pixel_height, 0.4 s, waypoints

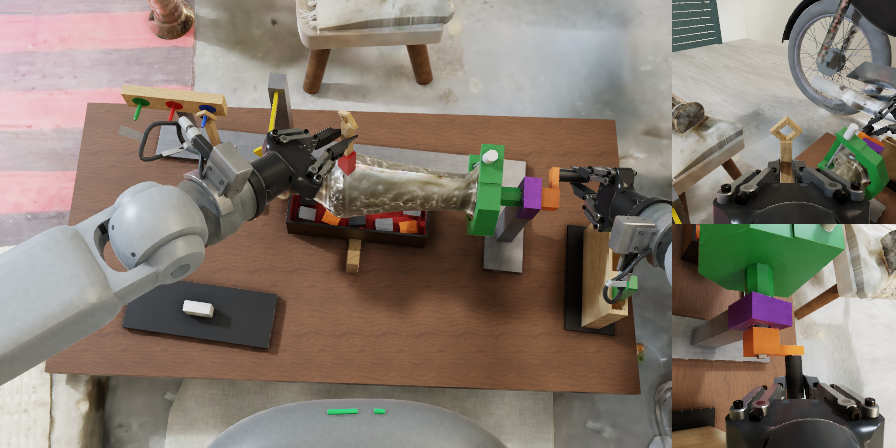R 353 975 391, -23 72 65, 9 -65 76, 18. L 16 823 384, 66 46 59, 67 -1 -75, 12. Camera 1289, 0 95 31, 100 0 0

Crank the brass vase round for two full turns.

R568193277499501500496 L348136465500500500488
